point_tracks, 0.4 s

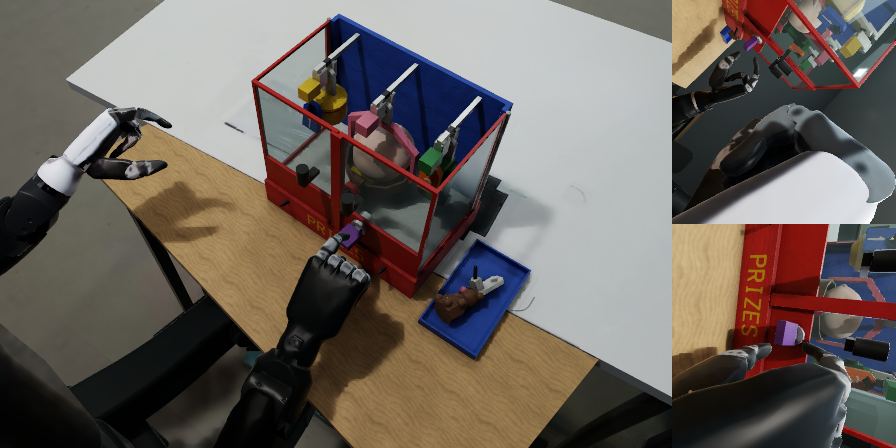R 10 38 818, 29 -48 83, 14 -83 -53, 32, tips -22 105 164, -24 157 181, -27 98 112, -47 103 114, -63 103 107. L -247 -109 801, 95 25 -21, 20 -96 -22, 46, tips 48 103 159, 50 172 163, 42 111 102, 62 113 95, 78 117 89. Camera 821, 0 -54 -84
0: (316.6, 299.3, 0.719)
1: (340.4, 264.6, 0.832)
2: (345.9, 235.4, 0.804)
3: (-0.022, 0.105, 0.164)
4: (-0.024, 0.157, 0.181)
5: (-0.027, 0.098, 0.112)
6: (-0.047, 0.103, 0.114)
7: (-0.063, 0.103, 0.107)
10: (89.6, 129.0, 0.826)
11: (165.1, 123.7, 0.794)
12: (158.8, 169.7, 0.808)
13: (0.048, 0.103, 0.159)
14: (0.050, 0.172, 0.163)
15: (0.042, 0.111, 0.102)
16: (0.062, 0.113, 0.095)
17: (0.078, 0.117, 0.089)

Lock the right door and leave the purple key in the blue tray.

0: (319.9, 293.0, 0.731)
1: (343.1, 258.4, 0.844)
2: (348.2, 230.4, 0.816)
10: (89.7, 129.2, 0.826)
11: (165.5, 121.5, 0.793)
12: (158.6, 172.1, 0.809)
14: (0.050, 0.171, 0.163)
